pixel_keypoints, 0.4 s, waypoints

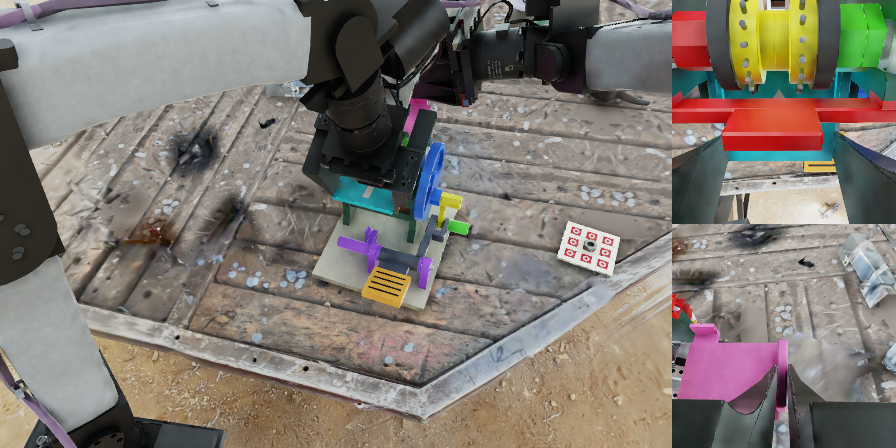R 107 -186 642, -87 -8 49, 38 -74 55, 7. L 37 -37 567, 21 30 93, 92 25 -29, 76. Camera 558, -8 -62 -78

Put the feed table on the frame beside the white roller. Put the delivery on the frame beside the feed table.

R670287499576302503580289497 L509397498551464511508449490
